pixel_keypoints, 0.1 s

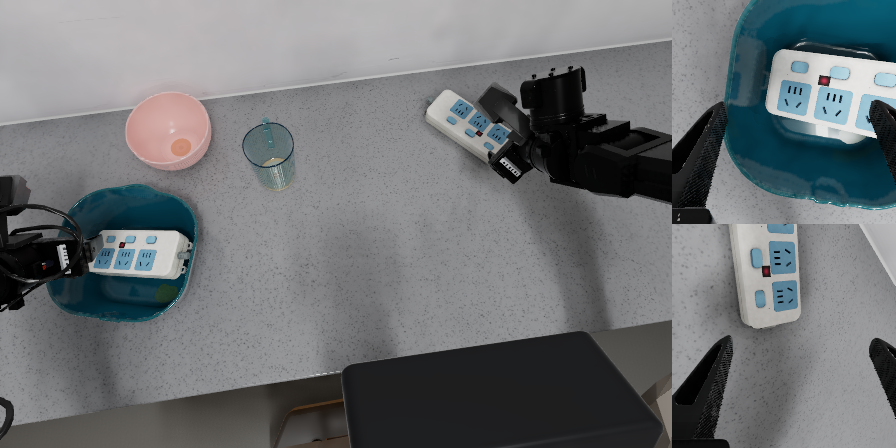R 283 -145 690, 4 -35 93, 62 -72 -30, 91. L -376 27 605, -4 -23 97, 100 -6 3, 90. Camera 745, 0 -33 -94

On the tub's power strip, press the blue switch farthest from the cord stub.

R717396470655414477714324470 L159589453267532462176541459
